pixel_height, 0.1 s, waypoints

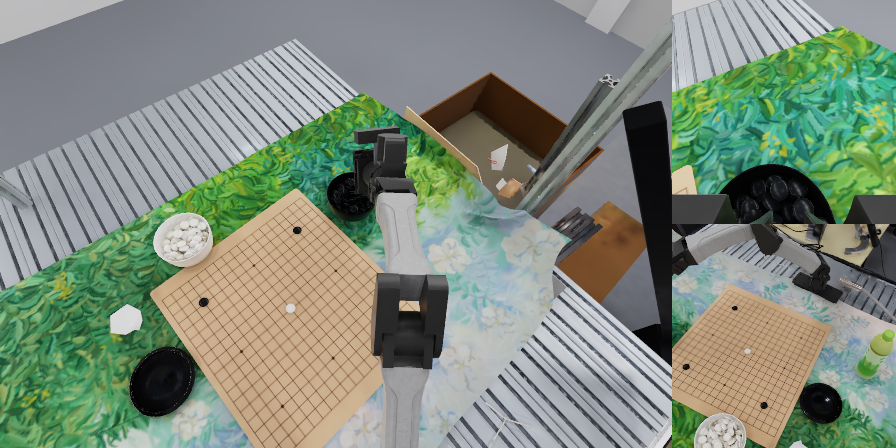R 66 728 523, -26 61 75, 96 11 25, 26. Camera 805, 0 87 49, 100 0 0

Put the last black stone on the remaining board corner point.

R363182073501499500501
